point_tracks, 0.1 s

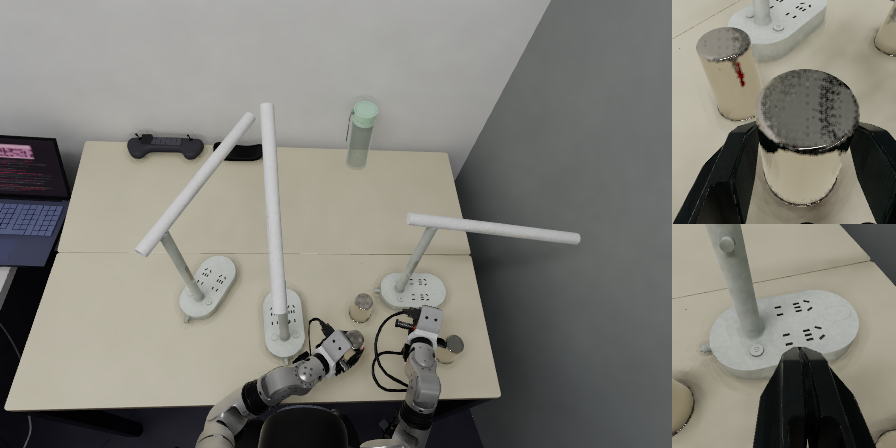R 200 207 962, 16 -51 84, 97 23 -5, 0. L 37 275 936, 67 -21 71, 63 68 -38, 49. Camera 1023, 8 -52 -85
0: (421.3, 351.0, 0.861)
1: (416.5, 310.6, 0.962)
2: (424.8, 312.6, 0.961)
10: (315.6, 367.5, 0.851)
11: (361.9, 355.2, 0.923)
12: (342.8, 331.6, 0.950)

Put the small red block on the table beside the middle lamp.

0: (421.4, 351.0, 0.861)
1: (416.6, 310.6, 0.962)
2: (424.8, 312.7, 0.961)
10: (322.7, 366.2, 0.857)
11: (366.9, 351.6, 0.931)
12: (351.2, 332.2, 0.952)
